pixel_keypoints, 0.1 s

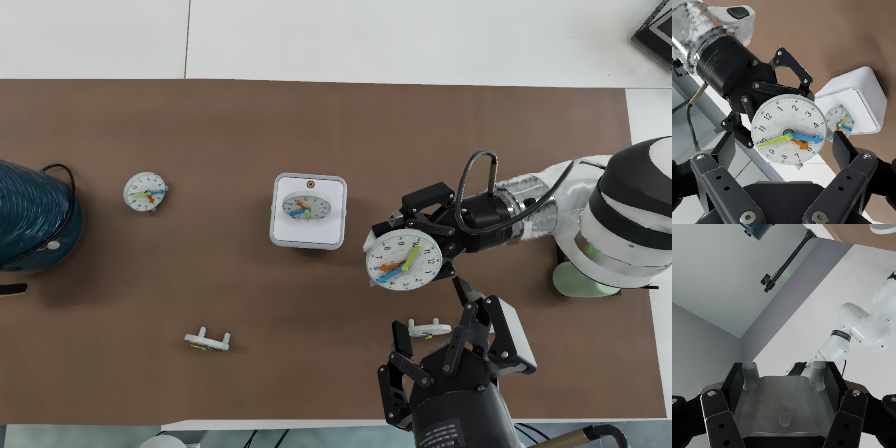R 60 38 421, -96 29 -7, 21 82 54, 69. L 101 87 353, 2 -57 82, -61 64 46, 88. Camera 765, 1 -14 -99

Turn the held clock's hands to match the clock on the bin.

R629503500541512514548571487 L612773523539621478631592560
